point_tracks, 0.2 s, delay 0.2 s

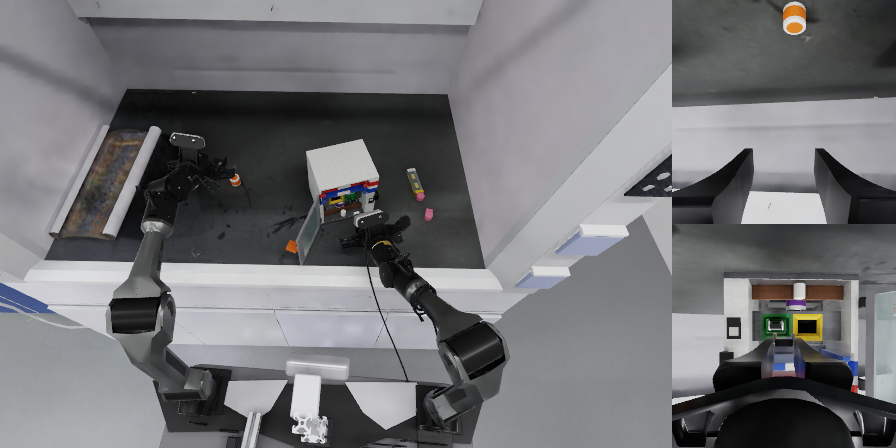R 67 -10 994, -31 -54 78, -94 28 -18, 17. L -318 -166 952, 15 -45 88, -98 -16 9, 46. Camera 940, 1 -51 -86
0: (378.4, 246.2, 0.900)
1: (367.1, 218.3, 0.997)
2: (354.3, 222.1, 0.990)
10: (191.2, 175.6, 0.846)
11: (202.2, 158.6, 0.955)
12: (226.3, 162.3, 0.949)

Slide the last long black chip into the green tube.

0: (374.7, 241.8, 0.925)
1: (363.0, 214.5, 1.019)
2: (356.2, 216.2, 1.016)
10: (191.2, 175.6, 0.846)
11: (202.1, 158.7, 0.955)
12: (226.3, 162.3, 0.949)
